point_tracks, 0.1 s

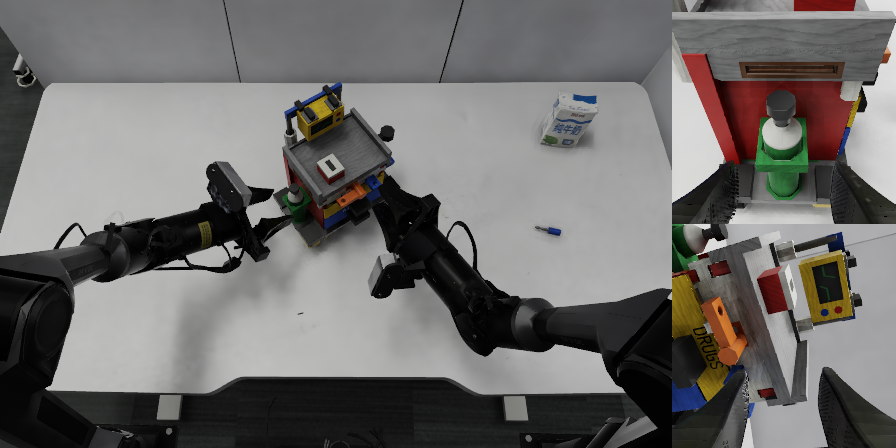R 70 -33 747, -54 -70 47, 14 -62 -77, 37. L -94 -25 814, 71 -24 66, 57 75 -34, 48. Camera 840, 0 -43 -90
0: (438.4, 262.6, 0.691)
1: (380.8, 213.6, 0.769)
2: (389.3, 187.2, 0.726)
10: (208.0, 226.6, 0.735)
11: (287.3, 224.5, 0.803)
12: (264.1, 192.0, 0.826)

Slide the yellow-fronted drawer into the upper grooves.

0: (435.6, 270.8, 0.707)
1: (381.6, 222.0, 0.788)
2: (384.4, 199.0, 0.742)
10: (208.9, 225.0, 0.737)
11: (288.2, 222.9, 0.804)
12: (264.7, 190.3, 0.828)
